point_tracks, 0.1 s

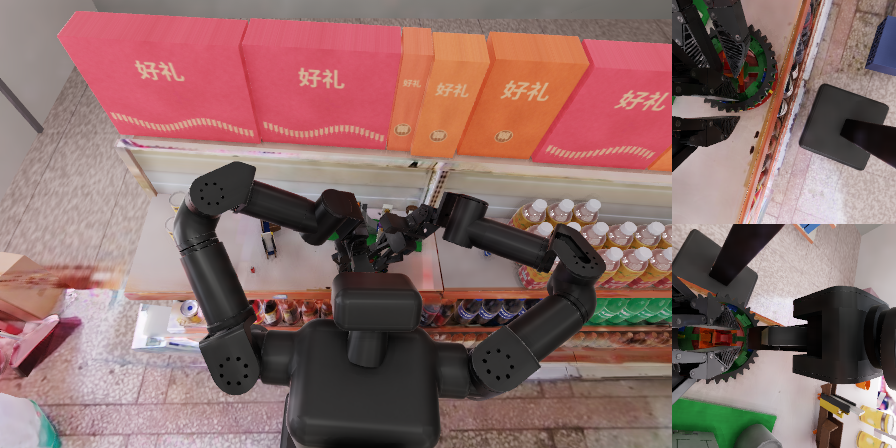R 91 119 1141, -65 57 51, -31 -81 50, 22. L 38 134 1137, -2 51 86, -96 22 -15, 21. Camera 1088, 1 -53 -85
0: (396.6, 242.3, 1.079)
1: (369.5, 270.5, 1.130)
2: (364.5, 258.3, 1.151)
10: (351.1, 251.1, 1.034)
11: (342.4, 271.3, 1.134)
12: (355.7, 268.0, 1.140)

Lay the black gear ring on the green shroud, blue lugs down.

0: (396.7, 242.3, 1.079)
1: (368.9, 269.0, 1.133)
2: (365.2, 259.9, 1.148)
10: (351.7, 251.9, 1.031)
11: (343.1, 272.3, 1.131)
12: (356.1, 268.6, 1.137)
